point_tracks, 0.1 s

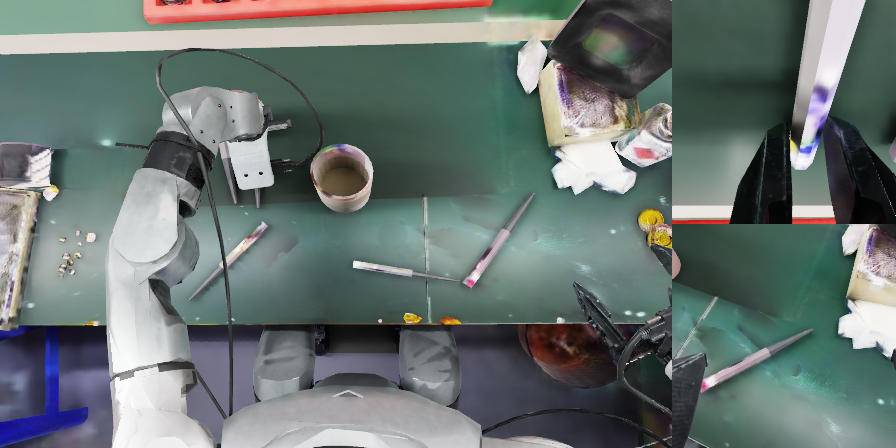R 287 48 496, -31 -66 68, 91 -41 1, 82. L -120 -152 716, -4 -18 98, -99 14 -2, 13. Camera 701, -4 -11 -99
0: (719.3, 374.7, 0.414)
1: (574.1, 291.7, 0.495)
2: (665.4, 250.5, 0.497)
10: (242.0, 117.4, 0.598)
11: (242.9, 121.7, 0.716)
12: (265.1, 118.7, 0.716)

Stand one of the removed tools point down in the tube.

0: (719.4, 374.8, 0.414)
1: (574.1, 291.8, 0.495)
2: (665.5, 250.5, 0.497)
10: (238.1, 114.6, 0.585)
11: (242.9, 119.0, 0.702)
12: (256.8, 117.2, 0.703)
